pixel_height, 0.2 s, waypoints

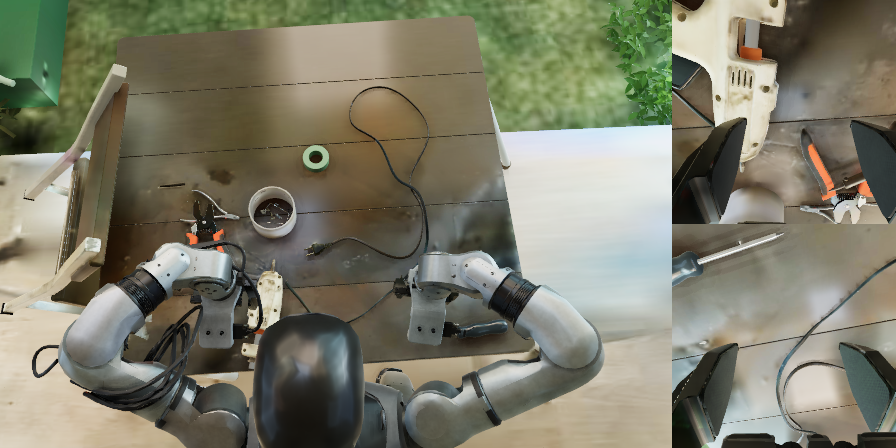R 131 880 168, 1 100 1, -99 0 16, 65. L -188 889 153, -3 99 -10, -100 -3 3, 65. Camera 976, -1 95 31, 100 1 0

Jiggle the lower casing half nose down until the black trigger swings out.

R422294097500500500501 L227301093501497500501
